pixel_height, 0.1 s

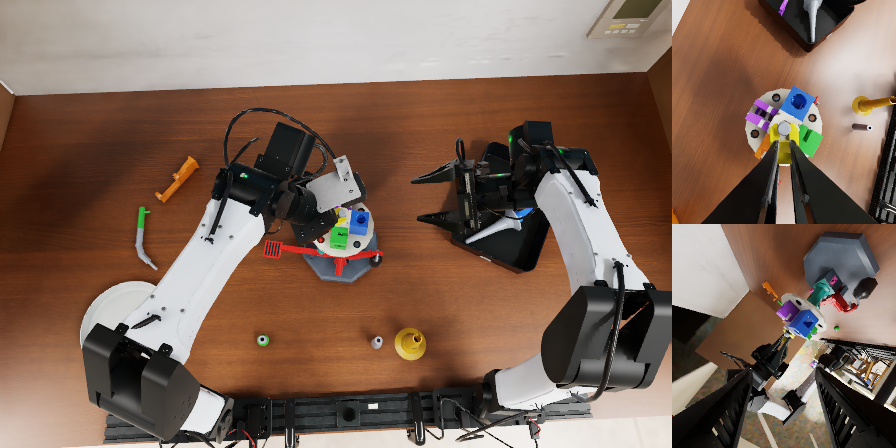R 144 667 307, -92 38 7, 20 63 -75, 64. L -10 703 293, 47 86 19, 39 0 -92, 12. Camera 903, 0 93 37, 100 0 0

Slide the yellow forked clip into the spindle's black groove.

R422200236500500500501 L330216200500500500488
